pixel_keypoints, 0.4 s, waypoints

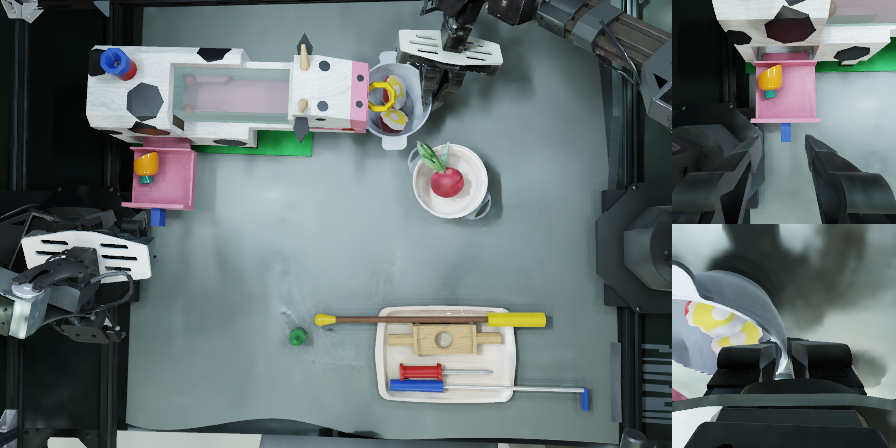R 146 -188 807, -15 53 84, 99 11 11, 2. L -284 -6 693, 5 -38 93, 100 5 -4, 37. Camera 859, -5 -3 -100

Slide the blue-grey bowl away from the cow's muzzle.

R645223493609315495621318494 L247550500315494500270491500
